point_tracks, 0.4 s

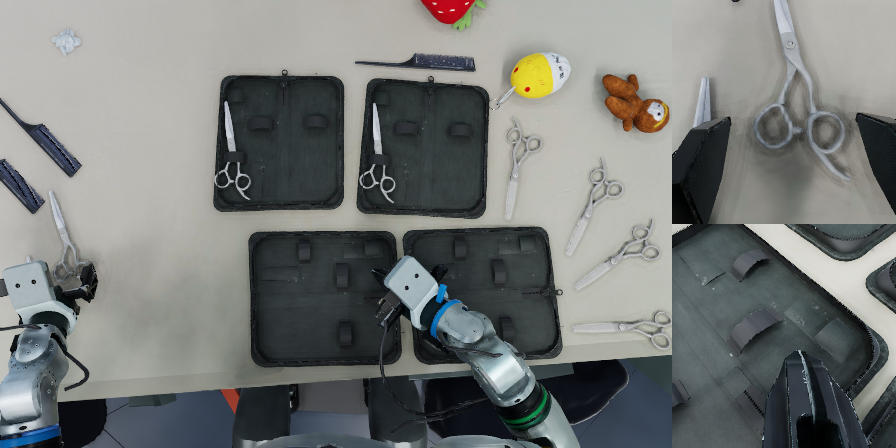R 63 74 810, -63 -39 67, 64 -75 17, 0. L -400 73 816, -20 -56 80, 97 -24 8, 71. Camera 845, 2 -19 -98
0: (441.6, 316.0, 0.730)
1: (374.8, 279.8, 0.808)
2: (383.4, 269.3, 0.811)
10: (46.8, 331.9, 0.720)
11: (95.1, 265.9, 0.820)
12: (33.2, 281.0, 0.813)

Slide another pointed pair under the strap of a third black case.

0: (441.5, 316.0, 0.730)
1: (374.7, 279.7, 0.808)
2: (383.3, 269.2, 0.811)
10: (52.6, 332.4, 0.734)
11: (100.1, 267.4, 0.833)
12: (39.3, 282.0, 0.827)
